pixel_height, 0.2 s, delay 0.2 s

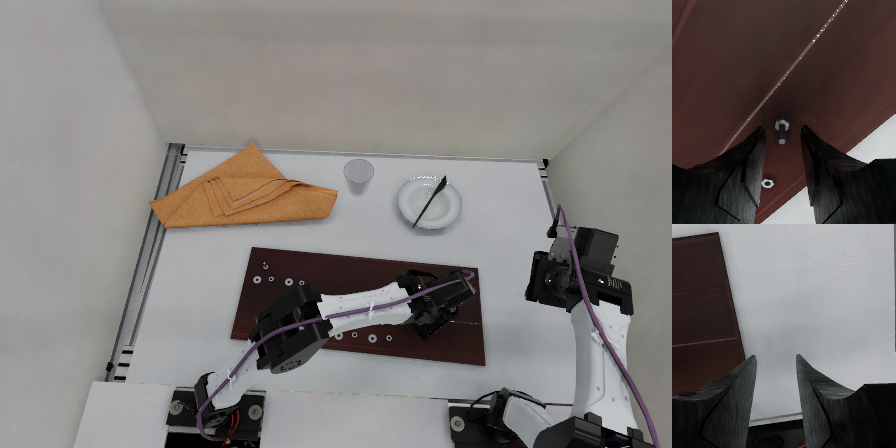R 426 827 328, 10 86 50, 98 1 -21, 31. L 201 959 303, 34 91 23, 57 0 -82, 32. Camera 995, 0 86 51, 100 0 0

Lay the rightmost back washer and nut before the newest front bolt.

R534292167500499500501 L423316078500500499501
